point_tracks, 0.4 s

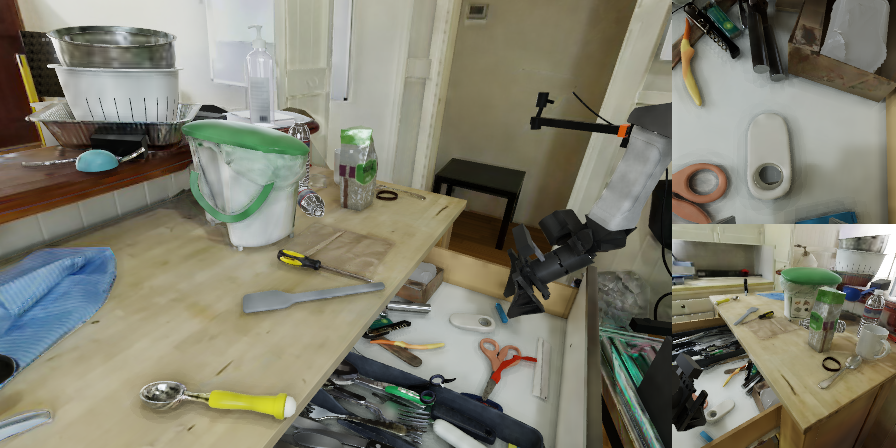R 402 184 882, -70 51 50, 28 -45 85, 73. Camera 412, 4 -90 -44
0: (562.8, 281.2, 0.822)
1: (513.2, 317.2, 0.843)
2: (508.8, 291.9, 0.921)

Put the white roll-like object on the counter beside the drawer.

0: (563.4, 282.7, 0.819)
1: (514.9, 320.1, 0.832)
2: (508.4, 294.9, 0.914)
